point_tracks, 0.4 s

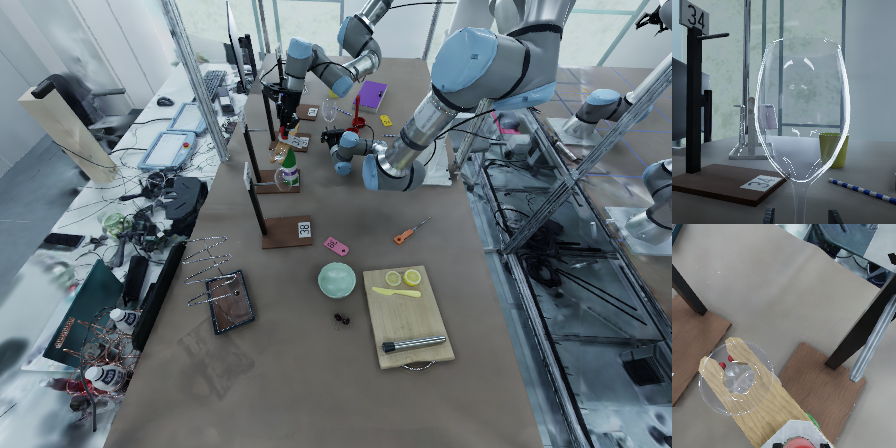R -207 -371 1151, -29 72 63, -60 -65 46, 27. L -29 -504 1527, -21 -79 58, 98 -16 14, 39. Camera 996, 2 -59 -80
0: (289.8, 101.4, 1.075)
1: (287.1, 134.1, 1.140)
2: (281.1, 128.1, 1.162)
10: (335.2, 143.0, 1.458)
11: (336.0, 128.2, 1.531)
12: (325.0, 129.4, 1.523)

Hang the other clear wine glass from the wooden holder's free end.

0: (289.8, 101.4, 1.075)
1: (285.4, 132.3, 1.147)
2: (282.8, 129.8, 1.156)
10: (333.7, 138.7, 1.478)
11: (334.6, 124.3, 1.552)
12: (323.7, 125.5, 1.543)
